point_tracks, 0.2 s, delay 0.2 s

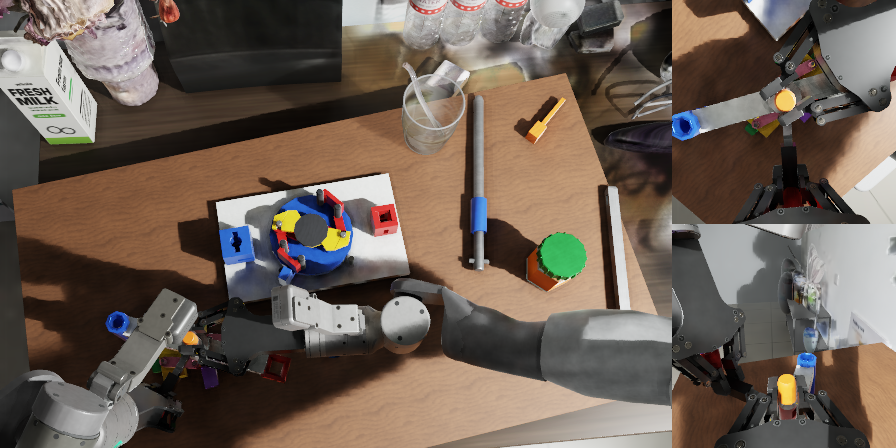R -175 136 858, -100 5 -2, -6 -95 31, 16. L -204 201 852, 12 9 99, 89 43 -14, 14. Camera 1042, 0 -32 -95
0: (289.6, 333.7, 0.860)
1: (187.9, 354.9, 0.852)
2: (188.1, 324.3, 0.864)
10: (119.7, 412.8, 0.733)
11: (174.1, 402.3, 0.849)
12: (149.5, 388.8, 0.854)

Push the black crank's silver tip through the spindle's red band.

0: (289.6, 333.6, 0.860)
1: (187.9, 349.3, 0.855)
2: (188.1, 329.6, 0.862)
10: (123.8, 405.2, 0.735)
11: (172.4, 392.9, 0.852)
12: (157.9, 384.9, 0.855)
